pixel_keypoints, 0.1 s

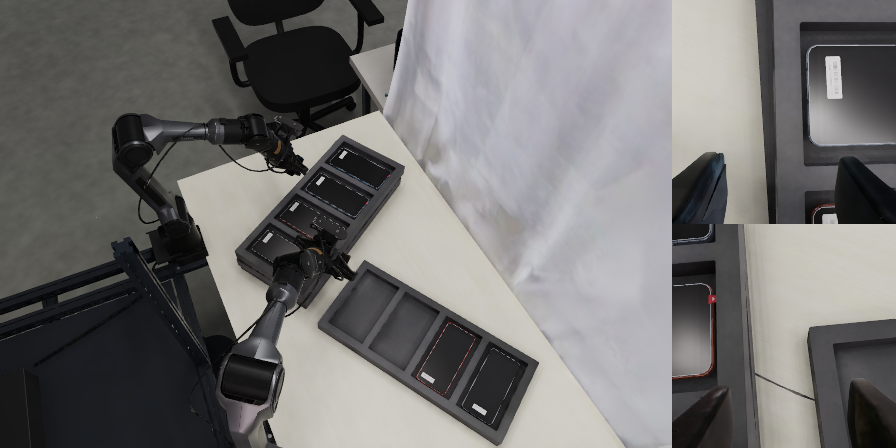R 3 70 1182, 38 -6 92, 80 52 -30, 47. L -118 -155 1320, 29 24 93, 78 50 -37, 47. Camera 1200, 0 -55 -84

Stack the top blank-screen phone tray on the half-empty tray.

R476543513488527511508546513 L442388503466421506449407502
